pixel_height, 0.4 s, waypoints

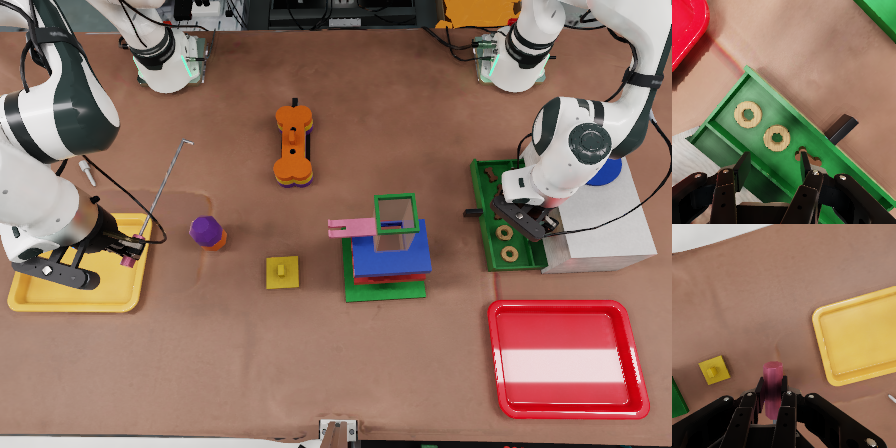R -406 734 225, 0 100 1, -97 0 25, 22. L 415 949 362, 1 100 0, -70 1 71, 58. Camera 1039, -2 93 35, 100 2 0

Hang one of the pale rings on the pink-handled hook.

R130252305500500500478 L510226067501496500499
